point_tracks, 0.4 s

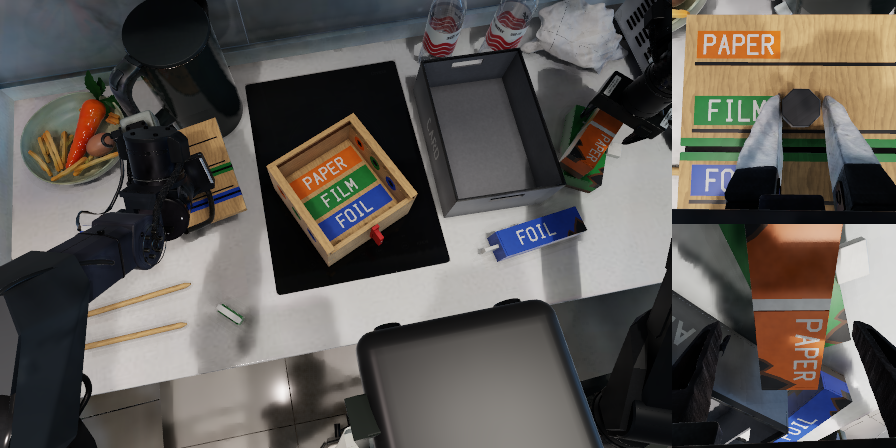R 456 -162 713, 4 26 97, 78 59 -19, 71. L -250 -93 668, -23 -42 88, 93 -35 8, 20. Camera 743, 0 -29 -96
0: (658.2, 86.7, 0.597)
1: (584.3, 112.6, 0.722)
2: (633.7, 142.6, 0.705)
10: (167.8, 192.3, 0.563)
11: (188.6, 160.6, 0.670)
12: (164.2, 169.2, 0.667)

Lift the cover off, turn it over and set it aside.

0: (658.5, 86.2, 0.597)
1: (584.1, 111.7, 0.721)
2: (634.0, 141.9, 0.704)
10: (189.0, 200.6, 0.630)
11: (193.0, 175.5, 0.736)
12: (182.1, 180.5, 0.733)
